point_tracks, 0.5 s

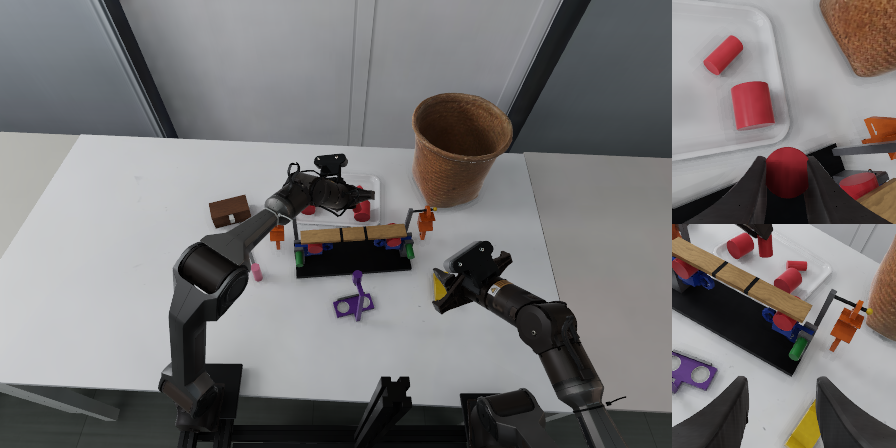R 218 84 763, -36 -25 90, 83 -53 19, 40. L 39 -61 971, 44 4 90, 90 0 -44, 23. Camera 937, 2 -56 -83
0: (493.5, 292.8, 0.655)
1: (436.7, 276.3, 0.757)
2: (460.8, 259.2, 0.769)
10: (330.0, 194.0, 0.863)
11: (360.1, 198.9, 0.961)
12: (344.1, 199.3, 0.980)

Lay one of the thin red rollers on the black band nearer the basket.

0: (474.3, 278.6, 0.646)
1: (416.0, 263.3, 0.743)
2: (437.5, 241.6, 0.751)
10: (329.0, 200.5, 0.803)
11: (367.4, 208.2, 0.887)
12: (360.2, 209.8, 0.900)
